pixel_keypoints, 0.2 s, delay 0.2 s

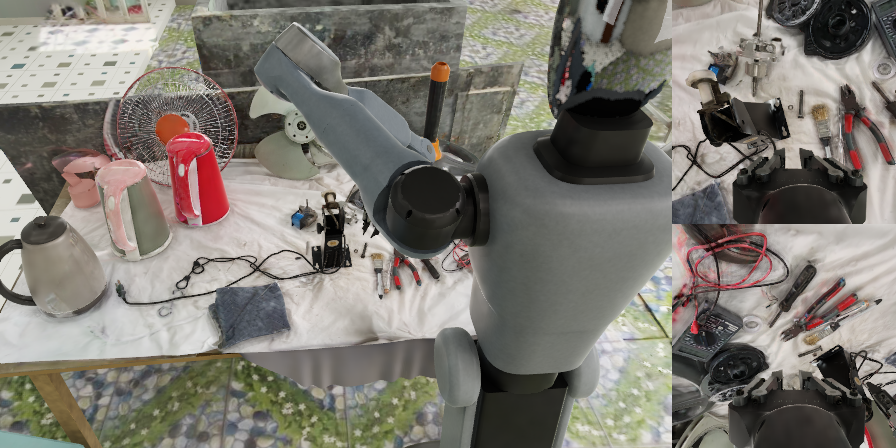R 242 -9 1420, -63 35 69, -59 36 -72, 20. L 82 26 1363, -26 57 78, 94 35 6, 20. Camera 1040, 0 -76 -65

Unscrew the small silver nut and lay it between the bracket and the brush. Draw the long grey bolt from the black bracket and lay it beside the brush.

done
